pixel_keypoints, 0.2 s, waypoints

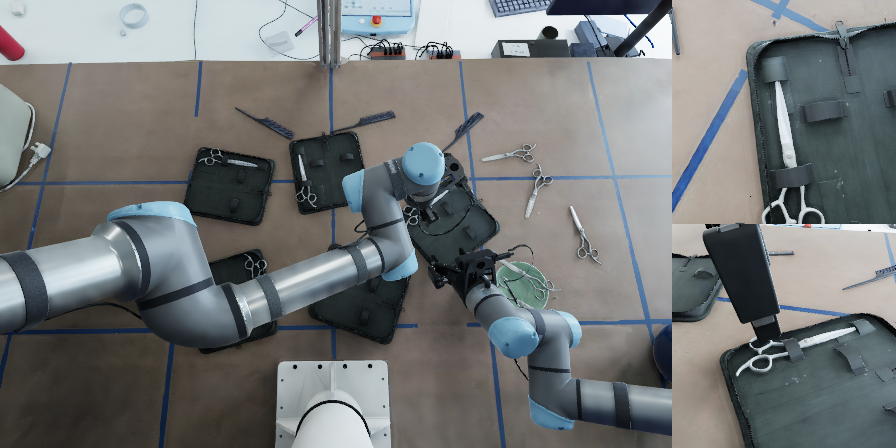R 282 79 1020, -18 -46 87, 97 -23 8, 72. L 209 -45 1034, 16 22 96, 46 85 -26, 72. Camera 1041, 1 -29 -96

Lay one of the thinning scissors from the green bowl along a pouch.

R632587500594553501626541500 L584453493591498493572450495
